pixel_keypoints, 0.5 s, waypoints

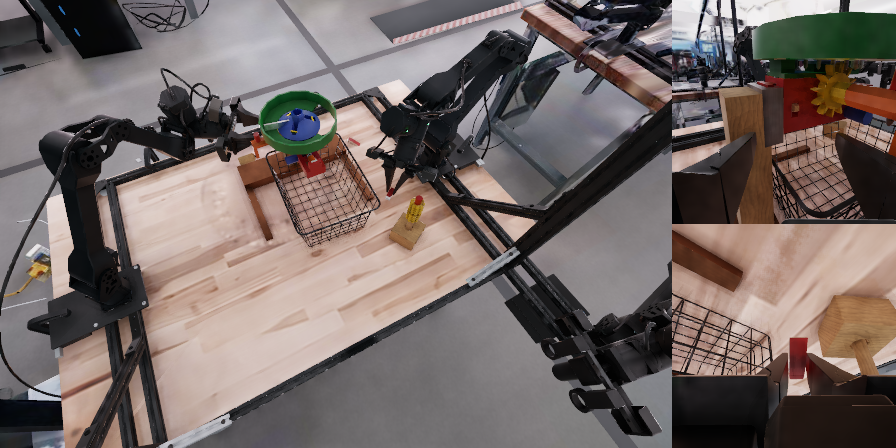R 146 -90 831, -25 85 46, 89 40 -24, 11. L -193 -238 803, 100 5 -5, -7 87 -49, 57. Camera 774, 1 -50 -87

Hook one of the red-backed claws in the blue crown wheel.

R573313347541388340549393358 L378357500421379498427342502
